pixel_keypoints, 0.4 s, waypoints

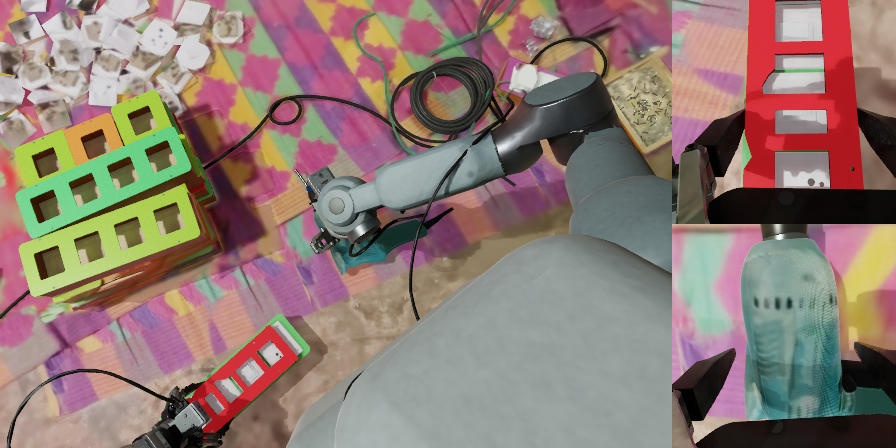R 15 23 1202, 0 19 98, 83 -54 10, 101. L -228 341 1093, 43 -21 88, 66 73 -15, 87. Camera 1216, 0 -20 -98

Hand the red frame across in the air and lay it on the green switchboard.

R508503510482543508532495509 L342812504394783506373743501
